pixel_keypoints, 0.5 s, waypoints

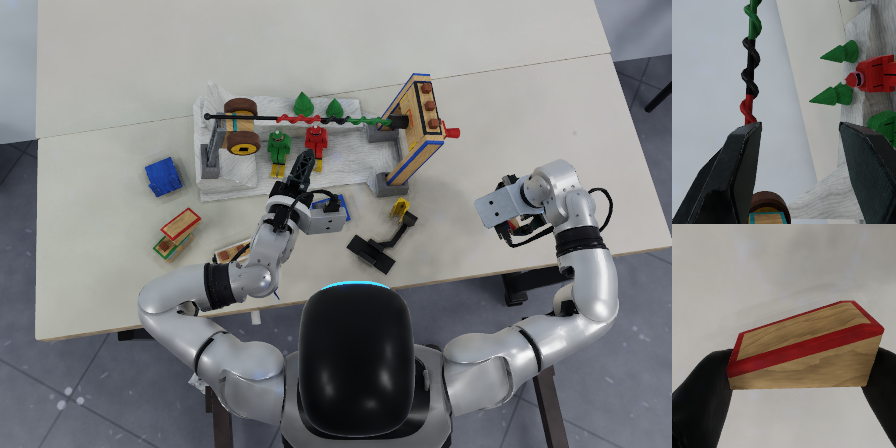R 298 -18 1005, -15 29 94, -37 -90 22, 63. L -46 -95 912, 29 -78 55, -19 52 84, 43. Camera 1013, 0 -31 -95

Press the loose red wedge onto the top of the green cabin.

R652461471595500464593438447 L418505497470458493458407504
